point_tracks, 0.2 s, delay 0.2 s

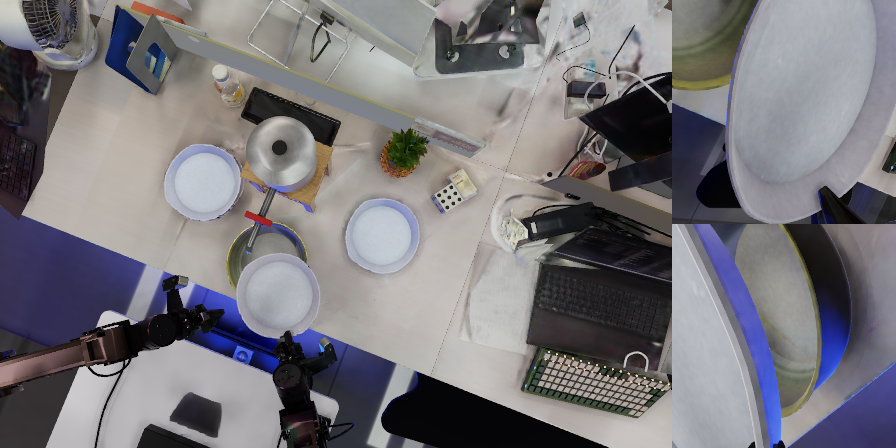R -116 262 1306, -18 -62 76, 17 74 65, 3. L -268 202 1247, 68 -15 72, 68 -24 -69, 31. Camera 1514, 0 -7 -100
0: (292.6, 378.7, 1.215)
1: (285.4, 332.9, 1.299)
2: (287.6, 338.8, 1.314)
10: (167.7, 329.6, 1.160)
11: (222.0, 313.0, 1.229)
12: (209.8, 315.9, 1.264)

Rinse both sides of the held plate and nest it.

0: (292.7, 378.7, 1.215)
1: (285.6, 333.3, 1.300)
2: (287.5, 338.5, 1.313)
10: (169.6, 328.5, 1.165)
11: (223.4, 311.7, 1.235)
12: (210.9, 314.8, 1.270)
